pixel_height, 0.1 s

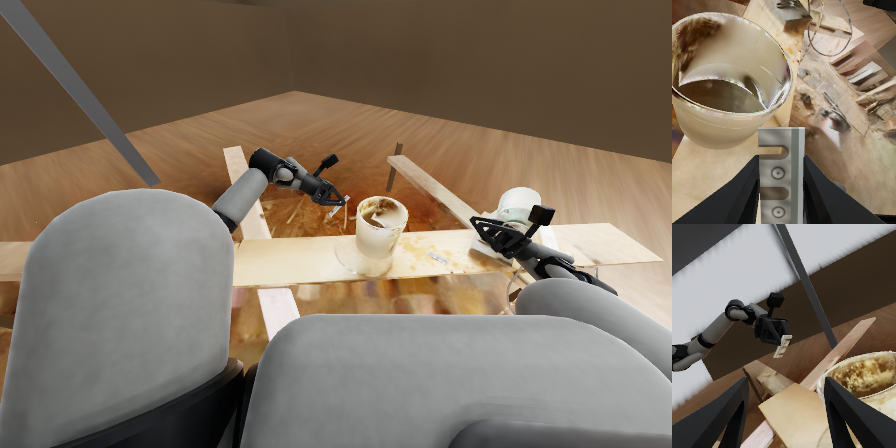R 377 355 346, -83 -30 46, 32 43 85, 49. L 17 376 461, 84 54 -3, 23 -40 -89, 27. Base. Camera 679, 0 72 69, 100 0 0

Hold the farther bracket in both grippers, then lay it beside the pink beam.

R478223324499499499501 L331208277502496516473 B500500500
